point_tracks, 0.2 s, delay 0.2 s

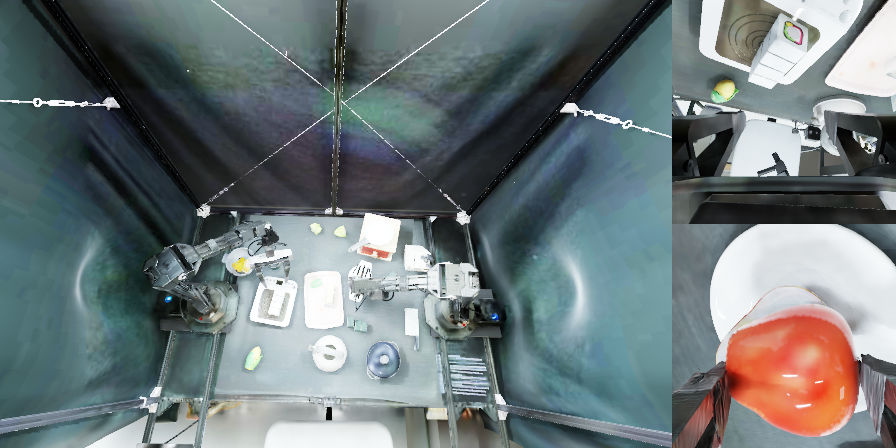R 97 212 1220, 15 5 99, -33 95 0, 47. L -217 211 1093, 10 92 39, 95 -21 23, 63. Camera 1238, 2 -44 -90
0: (357.9, 280.8, 1.101)
1: (362.8, 268.8, 1.220)
2: (357.4, 284.7, 1.220)
10: (269.6, 253.4, 1.046)
11: (287.2, 279.7, 1.103)
12: (264.2, 285.5, 1.083)

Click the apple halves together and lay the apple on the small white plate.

0: (358.9, 282.0, 1.111)
1: (364.1, 270.9, 1.229)
2: (359.3, 285.2, 1.229)
10: (269.6, 253.3, 1.046)
11: (287.4, 279.6, 1.103)
12: (264.2, 285.4, 1.083)
